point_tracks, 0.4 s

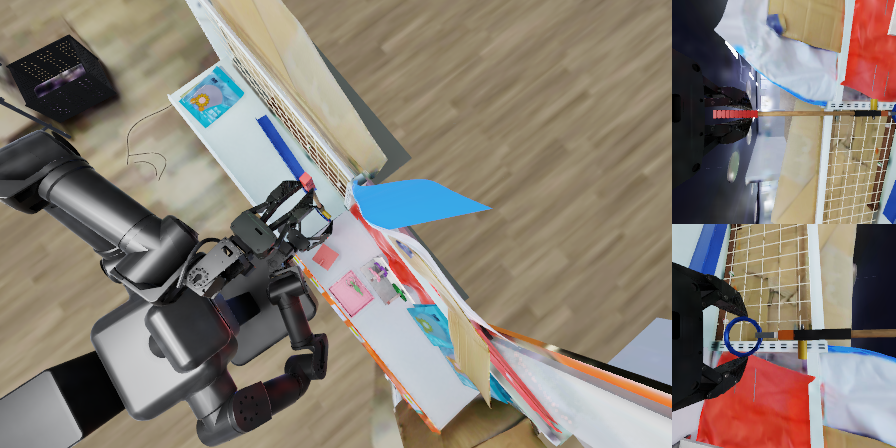R -36 -43 1014, 67 -72 18, 74 67 -8, 75. L -59 -73 574, 65 -68 34, -74 -67 8, 16. Camera 1194, 0 -12 -99
0: (302.6, 236.6, 0.993)
1: (316.1, 203.2, 1.018)
2: (335.7, 221.0, 1.011)
10: (262.9, 228.4, 0.533)
11: (300.5, 182.0, 0.576)
12: (313.4, 193.6, 0.573)

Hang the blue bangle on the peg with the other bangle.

0: (302.4, 236.2, 0.993)
1: (317.3, 204.2, 1.017)
2: (334.0, 219.2, 1.011)
10: (263.0, 228.5, 0.533)
11: (303.3, 184.6, 0.575)
12: (310.6, 191.2, 0.573)
